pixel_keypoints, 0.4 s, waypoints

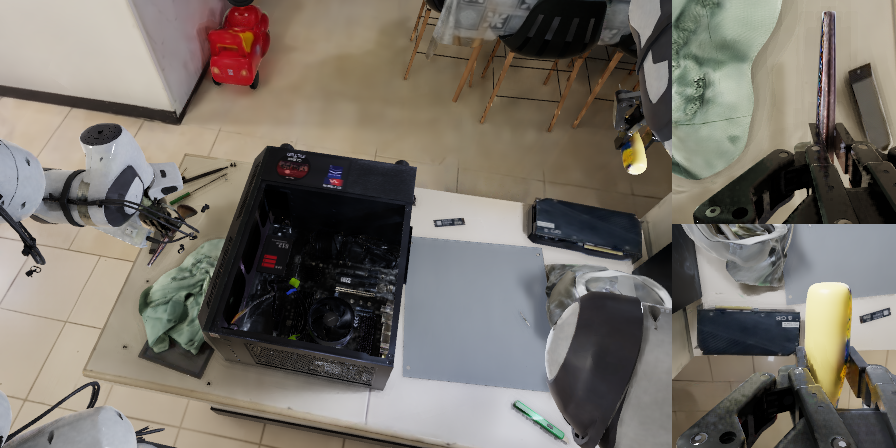R 479 -132 718, -1 53 85, -98 -17 9, 32. L -399 23 1054, 1 52 85, -92 -33 21, 14. Camera 966, 0 -52 -85

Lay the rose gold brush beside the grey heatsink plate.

R810330540771410537759408533 L320482527333520523340524526
